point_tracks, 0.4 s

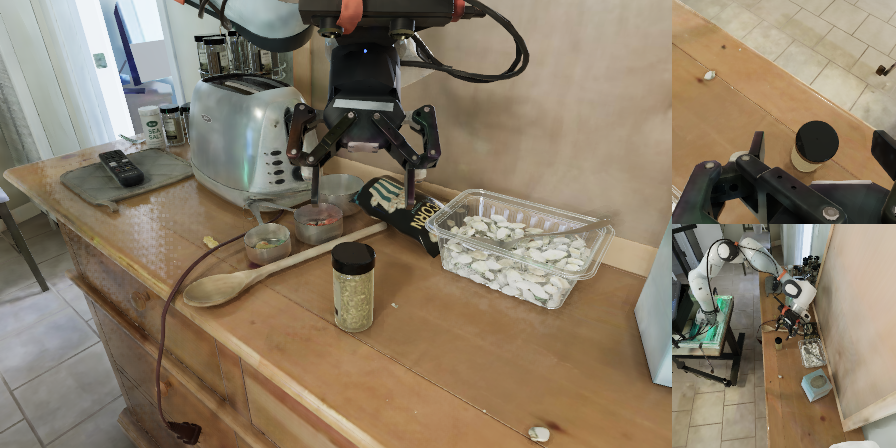R 26 -16 427, -3 97 -24, -100 -2 5, 88. Camera 328, -2 -87 -49
0: (364.1, 96.8, 0.456)
1: (418.2, 208.4, 0.424)
2: (307.4, 206.6, 0.429)

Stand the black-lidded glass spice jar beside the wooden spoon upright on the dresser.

0: (358.7, 85.6, 0.453)
1: (413.7, 195.6, 0.417)
2: (301.2, 194.7, 0.424)
